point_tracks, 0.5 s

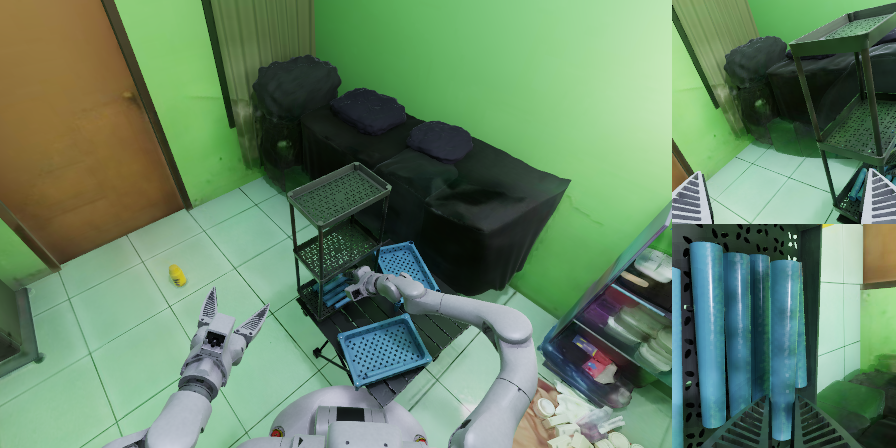R 42 214 1361, -45 4 89, -39 -91 -15, 16. L -224 178 798, 5 -44 90, 94 32 10, 119. Camera 1187, 2 -70 -72
0: (362.0, 280.7, 1.254)
1: (348.2, 281.6, 1.364)
2: (344.7, 273.6, 1.358)
10: (222.1, 338.1, 0.690)
11: (268.7, 308.9, 0.805)
12: (211.1, 291.4, 0.790)

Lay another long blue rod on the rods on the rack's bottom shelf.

0: (361.7, 281.8, 1.260)
1: (348.4, 283.9, 1.370)
2: (343.8, 273.2, 1.363)
